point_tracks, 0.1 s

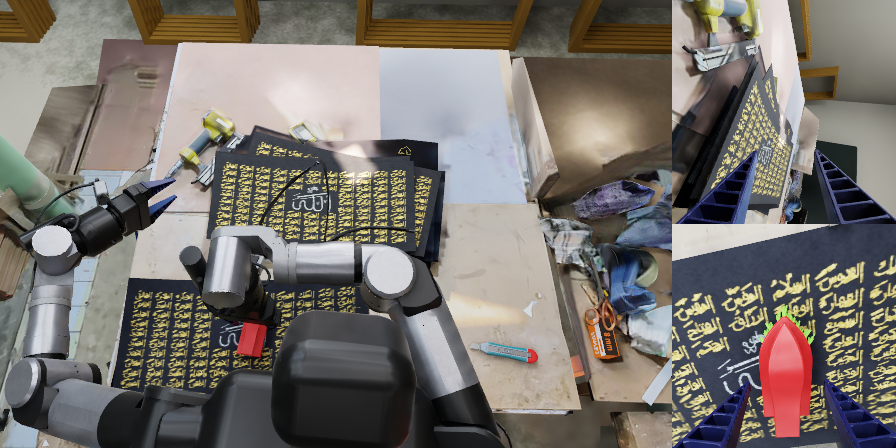R -177 215 1000, -1 47 88, 99 13 -6, 69. L -385 -82 1095, 58 -54 61, 21 -62 -75, 55. Camera 1156, 0 -43 -90
0: (243.8, 307.2, 0.894)
1: (232.9, 321.5, 1.003)
2: (273.6, 327.6, 0.998)
10: (127.8, 216.2, 1.022)
11: (170.7, 177.9, 1.067)
12: (172.4, 199.8, 1.123)

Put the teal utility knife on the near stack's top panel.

0: (260.3, 302.6, 0.867)
1: (247.6, 315.2, 0.978)
2: (288.7, 325.7, 0.969)
10: (127.9, 216.3, 1.022)
11: (170.7, 177.7, 1.066)
12: (172.4, 200.1, 1.124)
